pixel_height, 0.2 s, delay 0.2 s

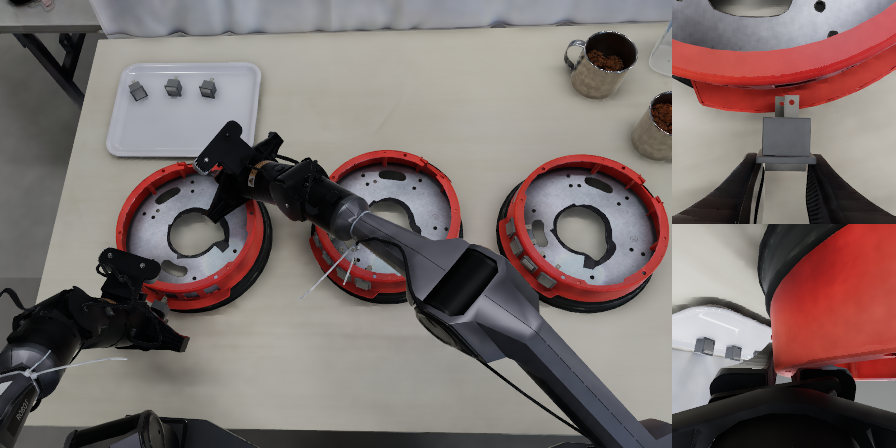R -231 789 424, -64 62 45, -58 0 -82, 12. L -313 789 186, 5 97 23, 94 3 -35, 23. Camera 853, -6 92 39, 100 7 0

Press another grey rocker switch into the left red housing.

R225177047500501499488 L150321064498501499493
